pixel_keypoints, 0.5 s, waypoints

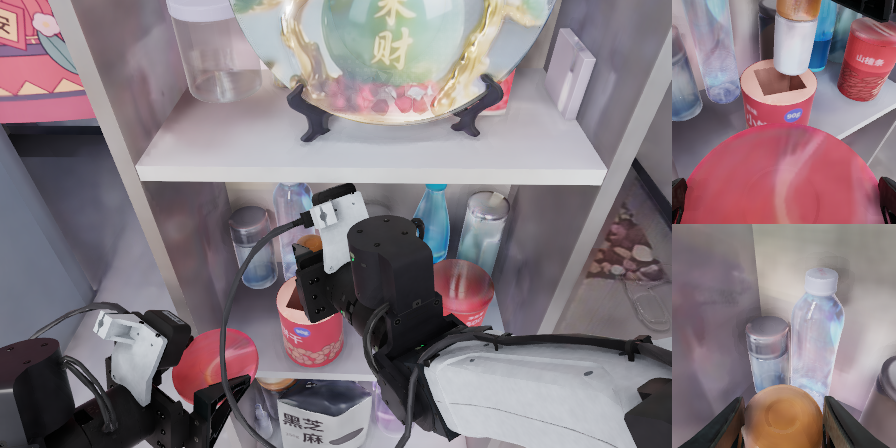R -27 27 565, -46 -38 80, 88 -34 34, 38. L -139 153 517, 58 -25 78, 80 33 -49, 90. Camera 625, -3 -74 -67

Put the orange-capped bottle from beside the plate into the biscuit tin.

R519603535454545536489524529 L270804500407743505345678495
